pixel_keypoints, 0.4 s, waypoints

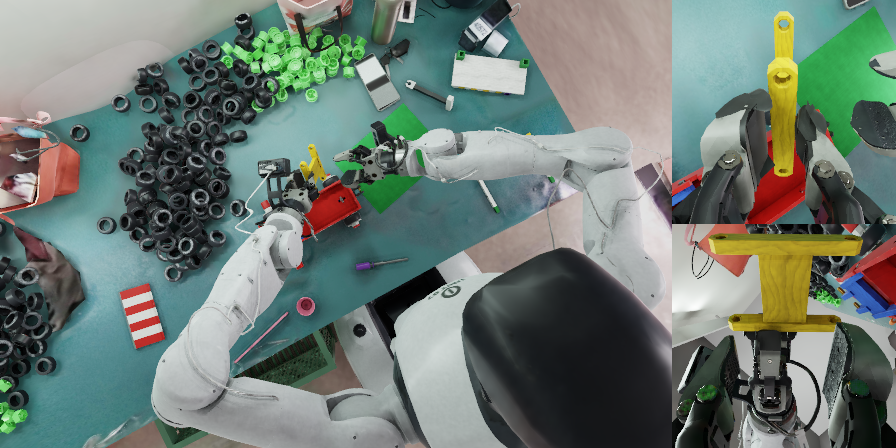R 10 -138 1080, -93 6 37, 30 71 64, 58. L -72 -113 1064, 22 -68 70, 93 -7 -36, 15. Camera 1265, 0 -4 -100

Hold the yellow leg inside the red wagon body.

R547410502496399500506439504 L457480500474431503467433498
